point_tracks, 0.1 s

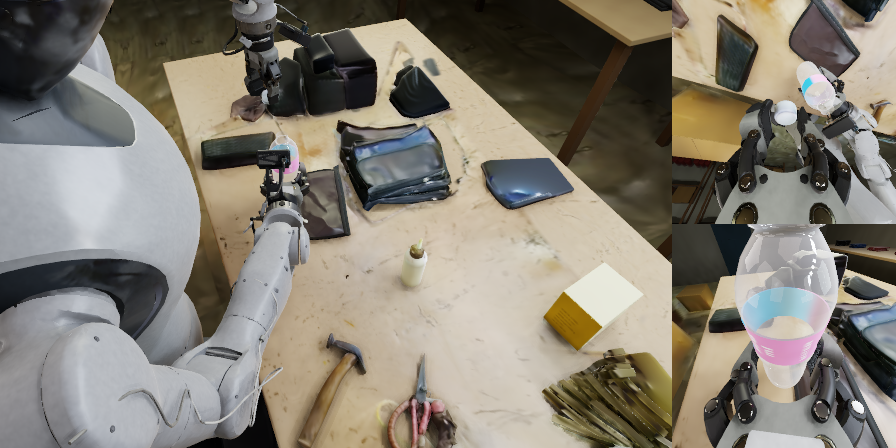R -117 -127 1024, -5 -71 71, 100 -4 3, 69. L -147 -279 942, 1 63 77, 69 56 -47, 31. Camera 831, 0 -63 -78
0: (284.4, 204.6, 0.940)
1: (267.1, 170.9, 1.023)
2: (305.1, 169.5, 1.026)
10: (259.7, 41.7, 0.849)
11: (275.2, 99.9, 0.930)
12: (260.6, 89.9, 0.954)

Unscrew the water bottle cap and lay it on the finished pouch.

0: (282.4, 205.4, 0.945)
1: (268.2, 172.0, 1.029)
2: (297.8, 170.4, 1.032)
10: (253.5, 43.8, 0.879)
11: (266.0, 98.9, 0.962)
12: (257.8, 91.3, 0.981)
